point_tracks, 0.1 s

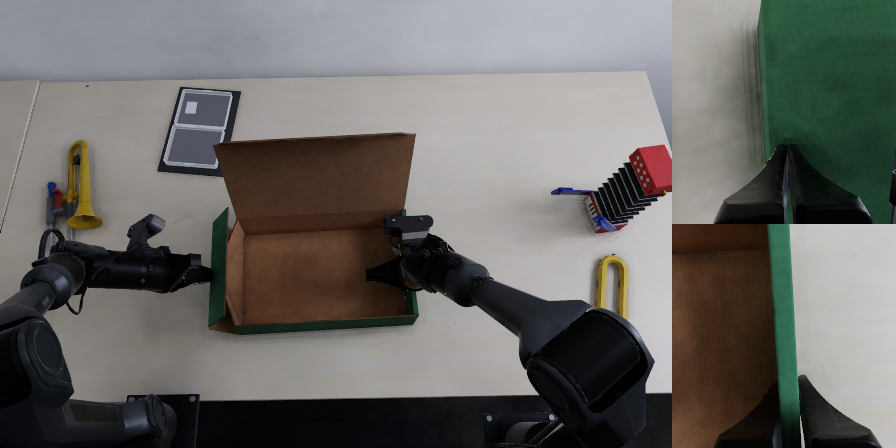R 132 94 902, 1 19 98, 100 -6 0, 8. L -227 88 852, 67 13 73, 73 -31 -61, 0. Camera 911, -1 -39 -92
0: (418.3, 268.6, 0.784)
1: (400.5, 275.5, 0.902)
2: (415.9, 274.6, 0.902)
10: (138.4, 270.7, 0.765)
11: (208.4, 273.5, 0.846)
12: (201.9, 276.3, 0.859)

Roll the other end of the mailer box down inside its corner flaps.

0: (418.2, 268.7, 0.784)
1: (402.6, 275.4, 0.902)
2: (413.5, 274.8, 0.902)
10: (138.3, 271.1, 0.765)
11: (208.3, 273.8, 0.846)
12: (201.8, 276.6, 0.859)
